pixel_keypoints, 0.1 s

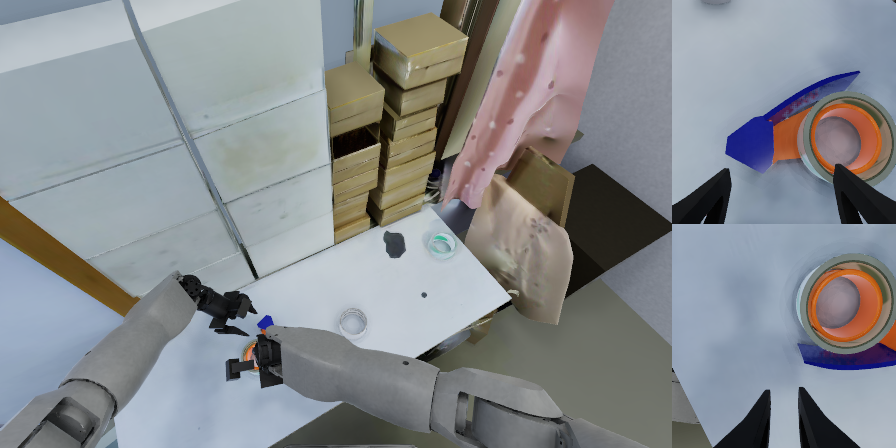R -162 367 840, -18 55 81, -22 -83 51, 17. L -241 275 922, 61 57 55, -24 80 -55, 62. Base. Camera 1031, 1 -57 -82

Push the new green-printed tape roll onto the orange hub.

R437702488435726491435708487 L379619496408672493420625498 B500500500
